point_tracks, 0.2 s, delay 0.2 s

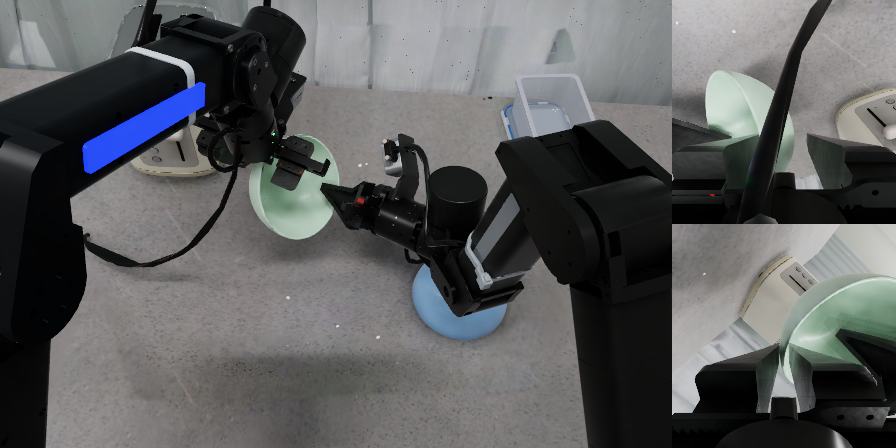R -7 -43 775, -80 -38 46, -49 -2 -87, 9. L -91 -67 732, 0 28 96, -92 -38 11, 47. Camera 748, 2 -54 -84
0: (409.8, 225.8, 0.720)
1: (335.7, 191.6, 0.788)
2: (324.8, 190.1, 0.763)
10: (248.0, 127.2, 0.617)
11: (237.8, 159.7, 0.736)
12: (286.9, 179.7, 0.729)

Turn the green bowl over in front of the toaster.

0: (409.7, 225.4, 0.720)
1: (334.1, 191.1, 0.784)
2: (326.4, 190.0, 0.766)
10: (249.1, 132.7, 0.625)
11: (254.7, 170.9, 0.741)
12: (269.2, 176.9, 0.739)
